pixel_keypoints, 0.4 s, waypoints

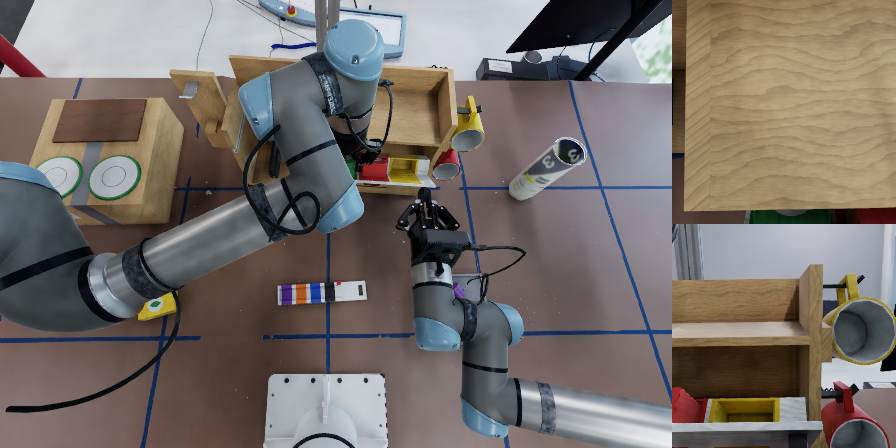R 197 -62 702, 6 -87 49, 100 7 0, 13. L 16 -128 688, -2 30 95, 100 7 0, 53. Camera 811, 2 -34 -94

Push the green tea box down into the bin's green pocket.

R592532502583459502592460502 L510363501526412501489408501
